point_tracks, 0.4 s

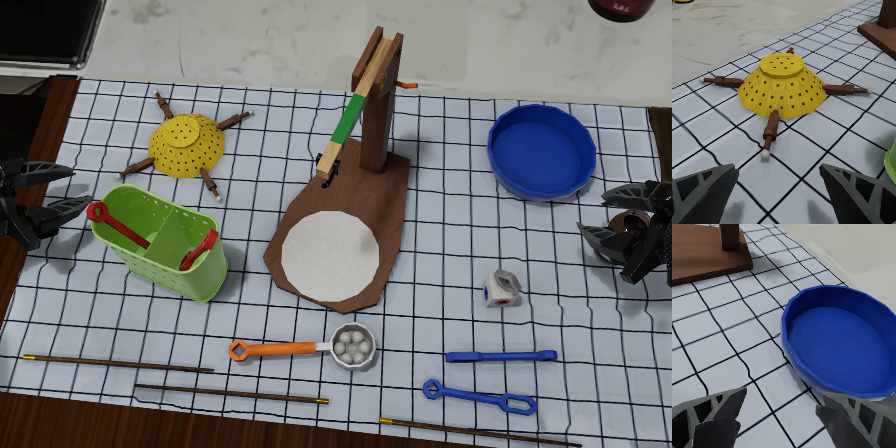R 335 -10 778, -51 -24 83, 65 -74 19, 46. L -361 -51 843, 66 -28 69, 63 71 -31, 48. Camera 806, 0 -42 -91
0: (692.5, 240.6, 0.678)
1: (584.3, 235.3, 0.772)
2: (613.8, 197.1, 0.784)
10: (-18.0, 210.5, 0.760)
11: (86.9, 204.8, 0.833)
12: (62.4, 170.5, 0.854)

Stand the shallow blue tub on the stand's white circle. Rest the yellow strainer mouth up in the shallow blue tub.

0: (667.8, 206.9, 0.693)
1: (568.8, 217.1, 0.790)
2: (588.3, 182.4, 0.802)
10: (1.1, 185.4, 0.787)
11: (100.1, 189.9, 0.861)
12: (84.0, 159.8, 0.881)
